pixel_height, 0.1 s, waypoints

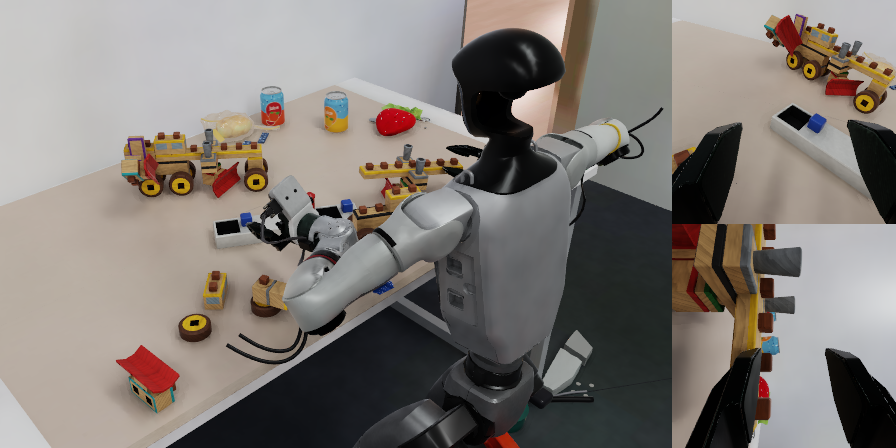R 228 654 1266, -89 -8 44, 10 -99 2, 41. L -126 621 1006, -74 13 66, 62 -23 75, 66. Camera 754, 0 54 84, 100 1 0

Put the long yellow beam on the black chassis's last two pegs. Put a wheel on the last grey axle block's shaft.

R445148121487500495501 L241243104482480481501
